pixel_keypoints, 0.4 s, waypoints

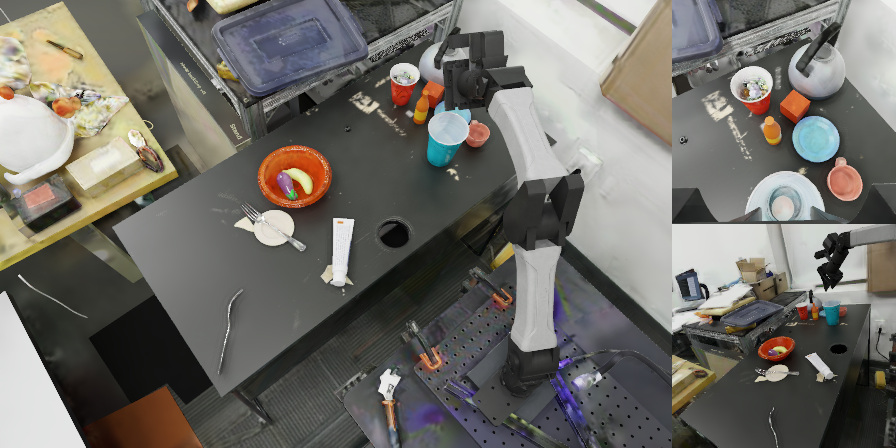R 272 -271 1122, -12 -27 96, 99 -14 8, 42. Camera 1071, 1 -46 -89

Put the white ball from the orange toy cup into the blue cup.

R641321492605319491634313492
